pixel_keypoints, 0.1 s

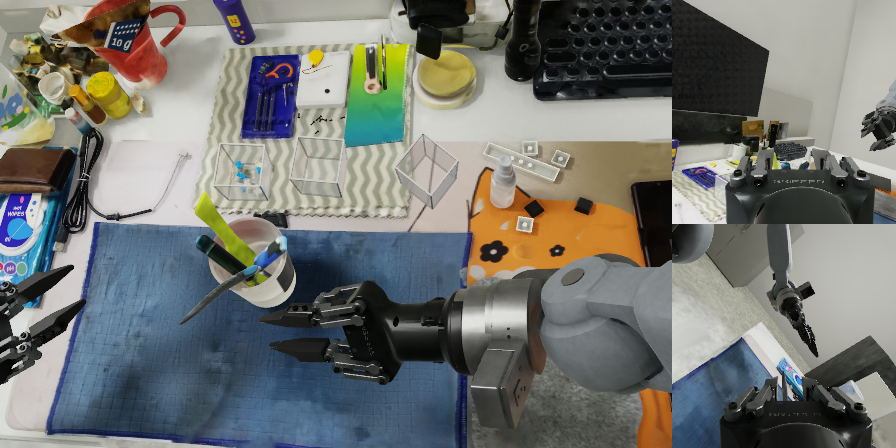R -57 102 689, -89 7 44, -28 -86 -42, 27. L -272 65 758, 83 -55 -1, 45 69 -57, 47. Camera 855, -17 -38 -91

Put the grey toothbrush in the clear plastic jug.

done
